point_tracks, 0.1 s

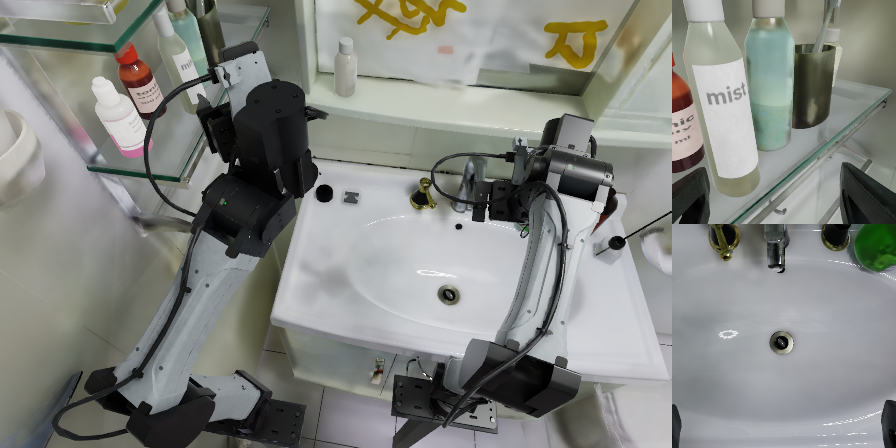R 307 -22 706, 9 12 99, 99 12 -10, 98. L -150 -178 535, -55 -68 48, 83 -46 31, 65. Camera 881, -1 -57 -82
0: (533.9, 199.4, 0.587)
1: (472.7, 208.1, 0.711)
2: (540.4, 215.6, 0.700)
10: (267.5, 145.0, 0.477)
11: (254.1, 82.6, 0.548)
12: (196.6, 105.2, 0.521)

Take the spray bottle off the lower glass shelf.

0: (533.9, 199.4, 0.587)
1: (472.7, 208.0, 0.711)
2: (540.4, 215.5, 0.700)
10: (267.4, 143.0, 0.484)
11: (252.9, 83.4, 0.557)
12: (196.5, 104.5, 0.528)
